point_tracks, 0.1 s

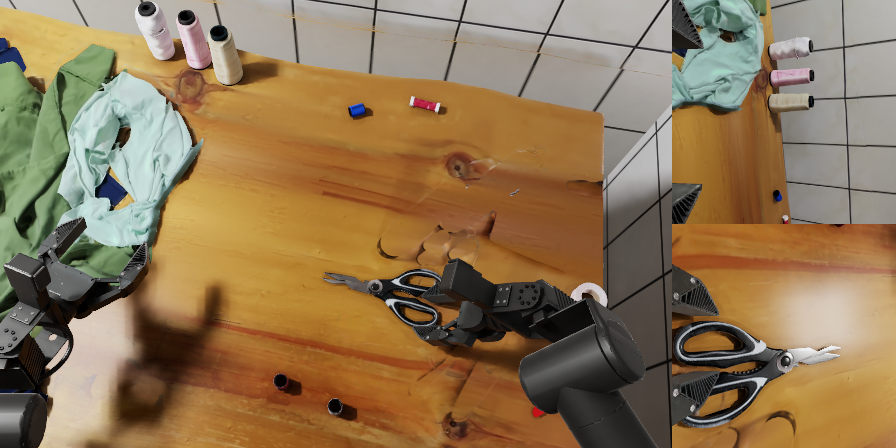R 151 146 952, -54 16 82, 32 -87 38, 53. L -342 3 906, 35 -71 61, 93 35 -13, 108. Camera 949, 0 -42 -91
0: (479.7, 308.0, 0.853)
1: (420.1, 331.5, 0.938)
2: (431.6, 291.0, 0.966)
10: (74.1, 284.3, 0.832)
11: (157.4, 240.2, 0.897)
12: (86.8, 212.1, 0.914)

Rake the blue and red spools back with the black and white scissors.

0: (477.2, 310.6, 0.858)
1: (420.7, 326.9, 0.947)
2: (427.8, 301.9, 0.966)
